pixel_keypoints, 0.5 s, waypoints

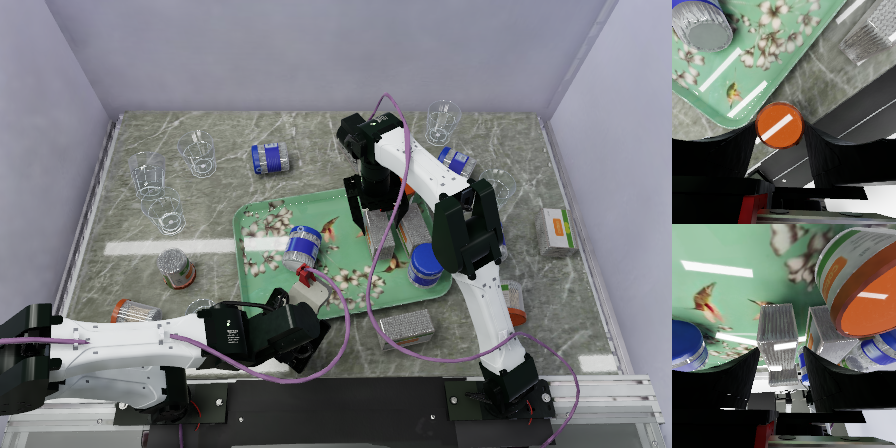R 93 0 1047, 6 53 85, 98 -19 5, 68. L -75 212 908, 37 -2 93, 79 53 -31, 67. Camera 962, 2 -51 -86

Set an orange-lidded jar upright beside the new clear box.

R561441423532504426582489431 L428693500470679507451657493
